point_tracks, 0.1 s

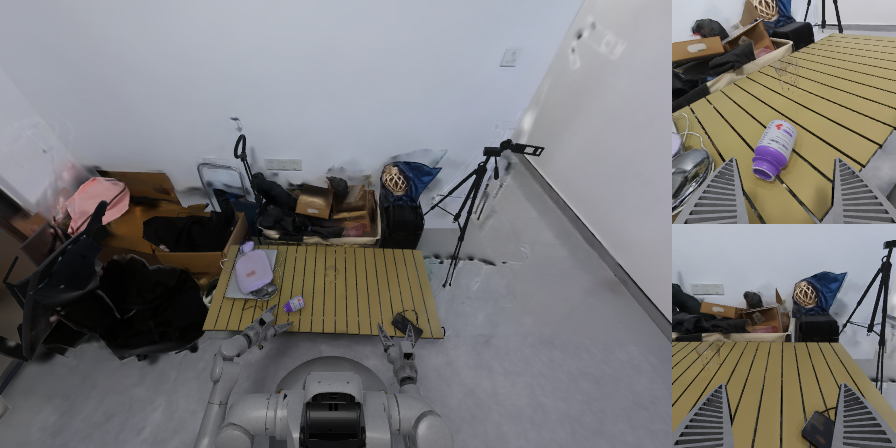R 244 429 1138, -1 -48 88, 100 1 2, 119. L -247 426 1264, 43 -11 90, 74 61 -28, 104. Camera 1340, 2 -67 -74
0: (400.1, 350.9, 1.033)
1: (377.5, 325.5, 1.137)
2: (410.3, 325.7, 1.139)
10: (266.4, 326.4, 1.156)
11: (292.4, 324.4, 1.247)
12: (274.4, 305.7, 1.281)

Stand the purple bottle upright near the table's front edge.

10: (267.4, 312.2, 1.203)
11: (291.1, 318.0, 1.286)
12: (279.2, 295.1, 1.329)
